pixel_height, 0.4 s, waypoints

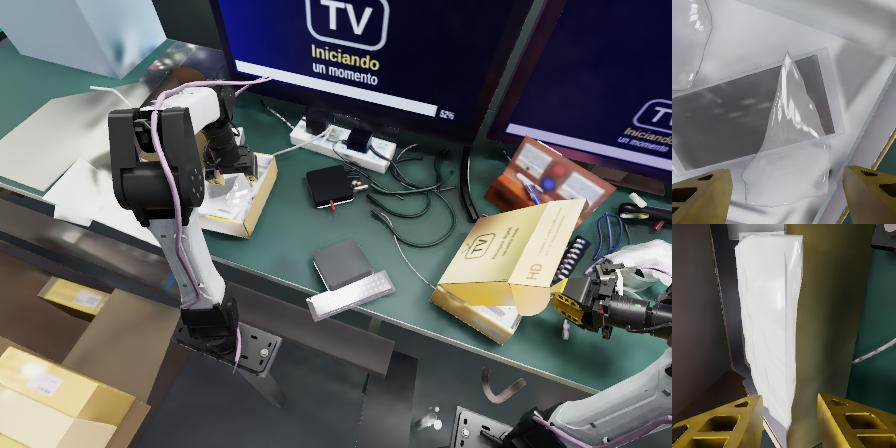R 425 664 274, -69 53 50, 43 85 -31, 27. L -240 660 570, -1 100 8, 99 0 11, 58. Camera 750, 0 83 56, 100 0 0

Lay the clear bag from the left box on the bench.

R545293079501500503499 L239186063497501500501
